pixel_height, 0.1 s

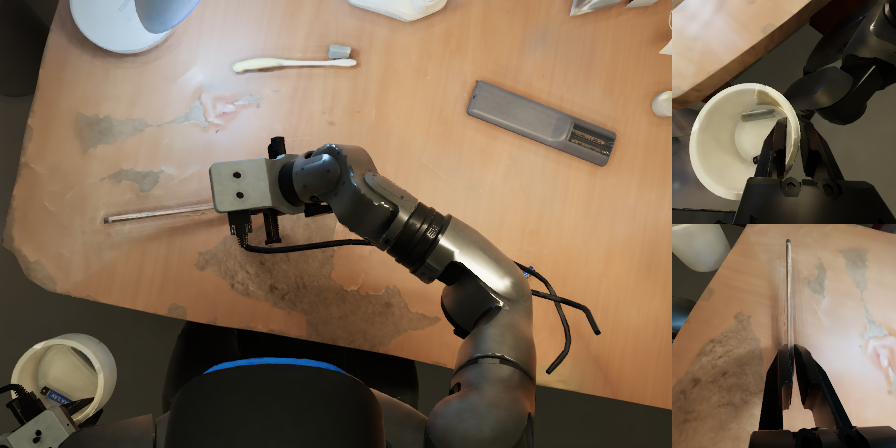R -58 828 71, -67 73 -13, -15 3 99, 6. L -218 843 -165, 56 74 39, 57 0 -82, 12. Camera 852, 7 100 6, 100 -7 0

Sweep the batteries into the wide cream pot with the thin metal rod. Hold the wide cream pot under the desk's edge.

R239193014504500500494 L074411069501491499488
